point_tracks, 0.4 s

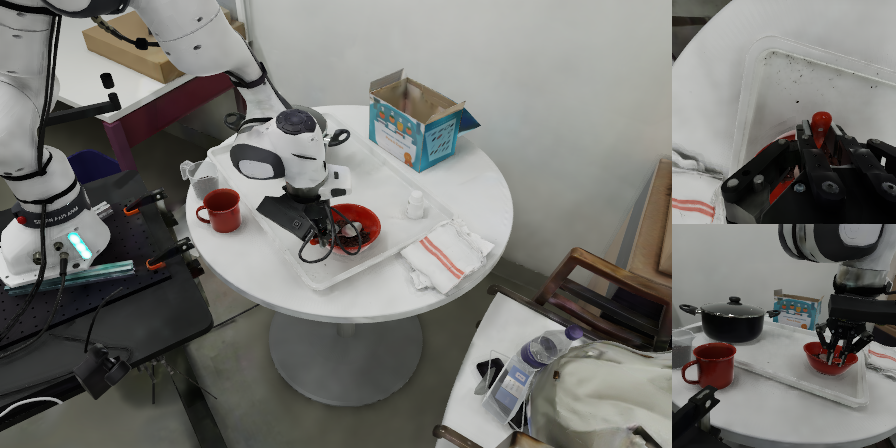R -37 37 1100, 10 65 76, -75 -46 49, 17. Camera 855, 0 -73 -69
0: (313.1, 204.6, 1.009)
1: (325.9, 243.8, 1.091)
2: (314.2, 236.3, 1.109)

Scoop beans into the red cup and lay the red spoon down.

0: (314.9, 198.4, 0.996)
1: (325.3, 237.2, 1.081)
2: (318.8, 233.2, 1.091)
